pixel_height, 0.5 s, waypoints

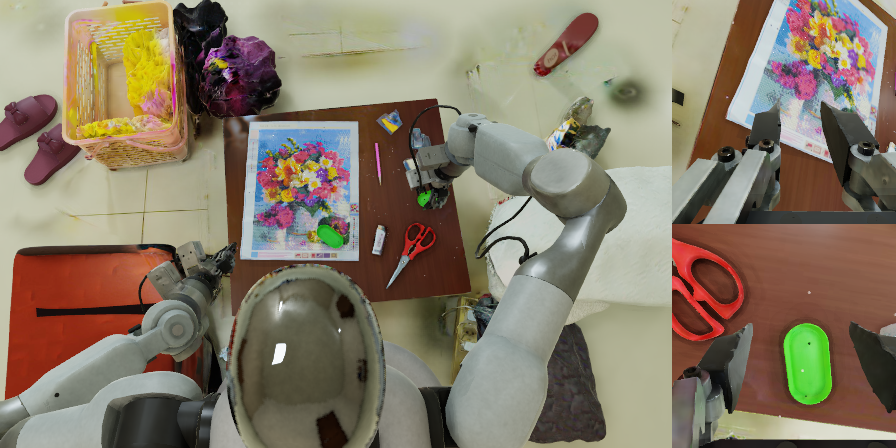R 195 1333 511, -23 97 -6, -25 0 97, 60. L -253 1211 347, 19 70 69, 84 -48 25, 25. Camera 1397, -1 95 31, 100 1 0

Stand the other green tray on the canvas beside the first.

R434192048501486497501 L230248185500500500501
